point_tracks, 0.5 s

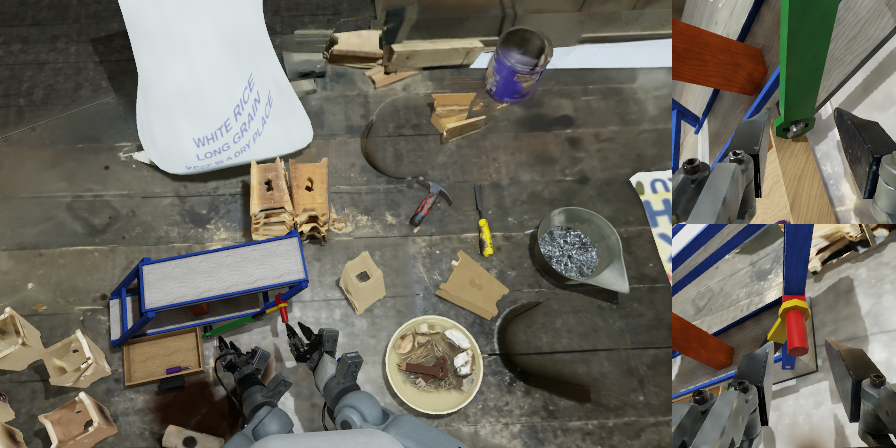R -100 243 1330, -49 -48 73, 81 5 58, 34. L -280 301 1420, -48 -50 72, 54 47 69, 39. Camera 1494, 1 -43 -90
0: (317.7, 358.5, 1.243)
1: (284.5, 326.2, 1.314)
2: (303.7, 325.0, 1.346)
10: (243.2, 374.6, 1.334)
11: (234.1, 345.6, 1.441)
12: (218.3, 338.1, 1.400)

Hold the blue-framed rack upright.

0: (336.8, 359.5, 1.242)
1: (301.2, 326.0, 1.306)
2: (321.2, 316.1, 1.325)
10: (190.9, 372.7, 1.287)
11: (205.3, 357.6, 1.409)
12: (193.5, 343.1, 1.399)
